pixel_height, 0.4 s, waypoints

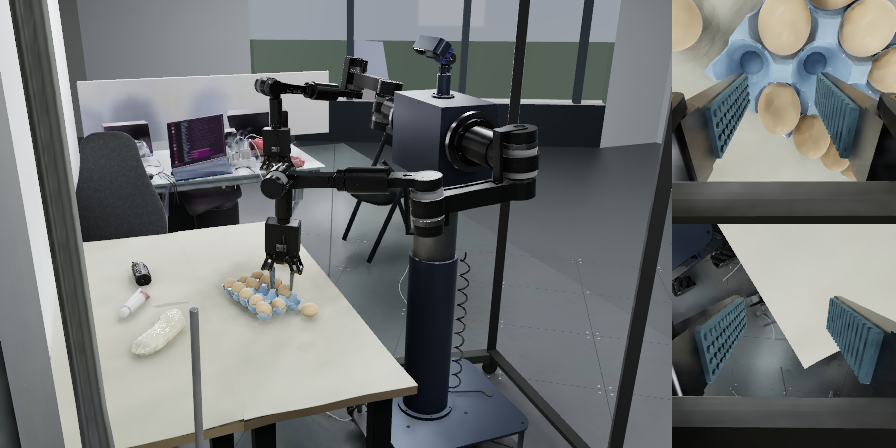R -211 663 2237, 0 100 1, -99 0 17, 56. L -154 788 1656, -6 99 16, -99 -8 11, 46. Camera 867, 0 34 94, 100 0 0

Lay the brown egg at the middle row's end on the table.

R278184204500500500502 L280290078483500503499
